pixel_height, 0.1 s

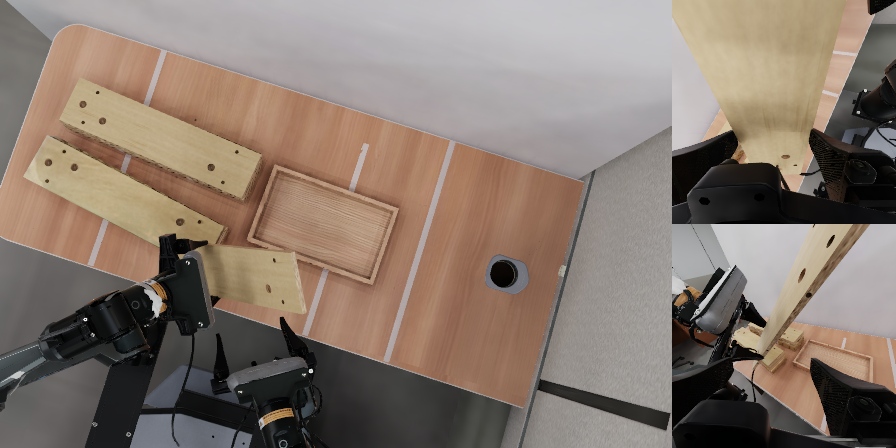R -132 1250 -13, -31 39 86, 95 20 25, 99. L -215 1299 88, 47 81 35, 18 29 -94, 91. Camera 1521, 0 99 13, 100 0 0

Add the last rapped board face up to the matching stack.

R261325244498511491501 L206248215506501518459
